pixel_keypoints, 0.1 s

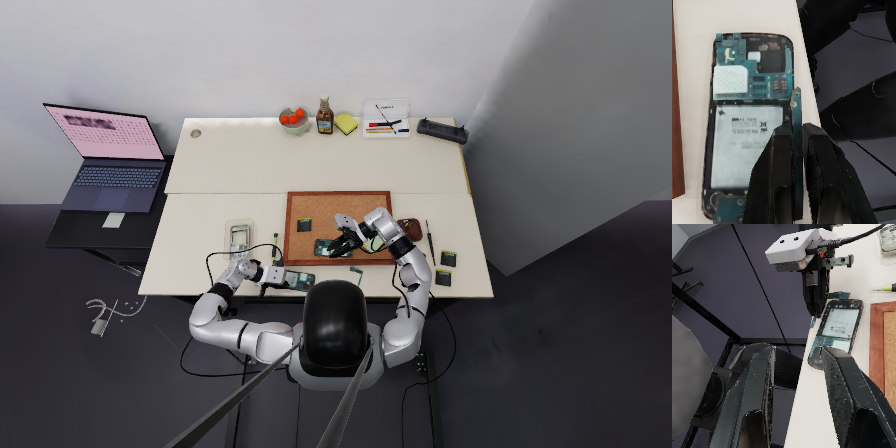R -14 82 870, -82 55 17, -24 -60 77, 27. L -164 203 974, 66 43 61, -16 88 -45, 6. Camera 1002, -1 -44 -90

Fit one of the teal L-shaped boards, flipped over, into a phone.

R529505485501554498496532499 L420574500449596502451588498
